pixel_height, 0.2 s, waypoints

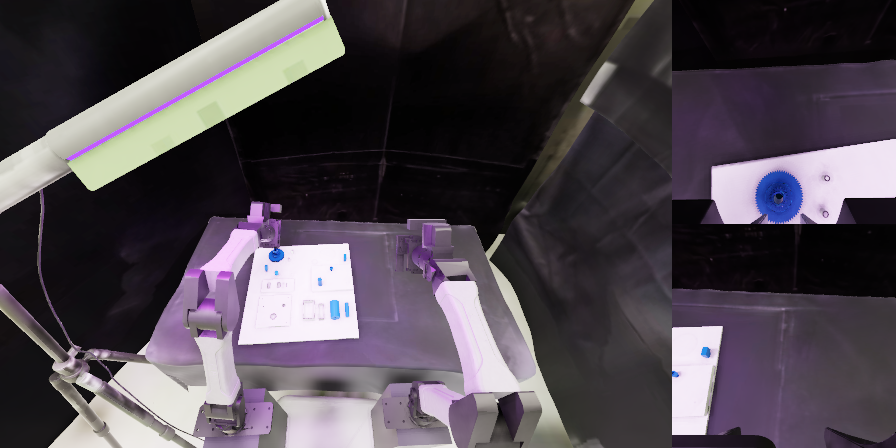R 231 657 445, -2 66 75, 100 1 2, 74. L -225 782 606, 5 77 64, 100 0 -8, 28. Camera 882, 1 74 68, 100 -1 0

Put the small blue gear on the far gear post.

R411263225 L273247087499500500499
